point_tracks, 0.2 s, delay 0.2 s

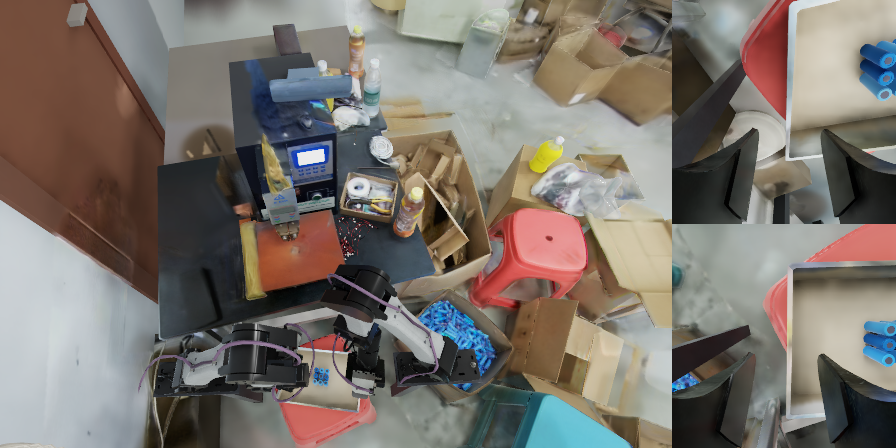R 82 460 1029, -9 95 31, -99 -12 8, 55. L -162 452 1039, 11 19 98, 95 28 -16, 55. Camera 951, -1 -50 -87
0: (368.3, 344.9, 0.992)
1: (376.1, 380.8, 1.026)
2: (351.0, 376.8, 1.033)
10: (270.4, 385.2, 0.922)
11: (293.7, 379.1, 1.033)
12: (270.6, 370.4, 1.045)

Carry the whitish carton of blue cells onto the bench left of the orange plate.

0: (364.1, 344.7, 1.003)
1: (372.1, 380.0, 1.038)
2: (347.1, 376.0, 1.045)
10: (274.7, 384.5, 0.937)
11: (297.3, 378.4, 1.049)
12: (274.3, 369.7, 1.060)
